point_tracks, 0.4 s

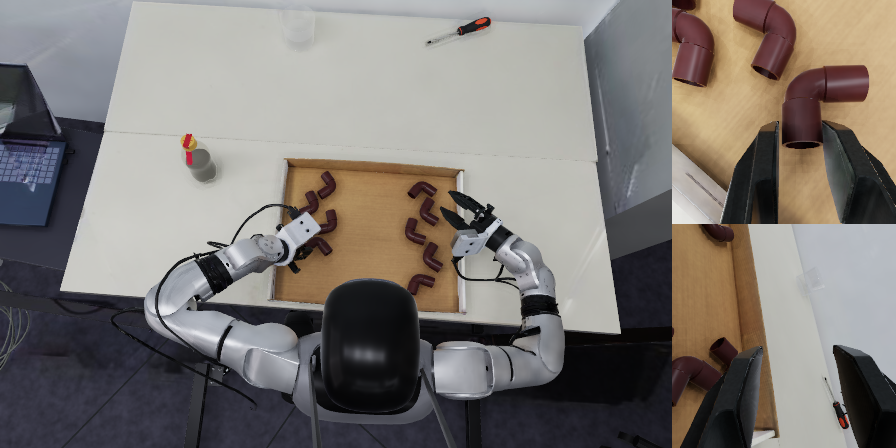R 225 -42 933, -70 -60 40, 20 -70 -69, 38. L -64 47 996, 46 -4 89, 59 76 -27, 22. Camera 1003, 2 -32 -95
0: (499.9, 239.7, 0.885)
1: (444.1, 213.3, 0.953)
2: (454.8, 192.1, 0.913)
10: (273.1, 251.1, 0.890)
11: (311.6, 253.7, 0.991)
12: (300.2, 238.4, 1.002)

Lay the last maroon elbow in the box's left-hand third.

0: (515.7, 239.5, 0.876)
1: (458.2, 214.1, 0.947)
2: (473.0, 190.3, 0.918)
10: (271.9, 255.5, 0.908)
11: (311.8, 259.6, 1.007)
12: (297.1, 239.5, 1.021)
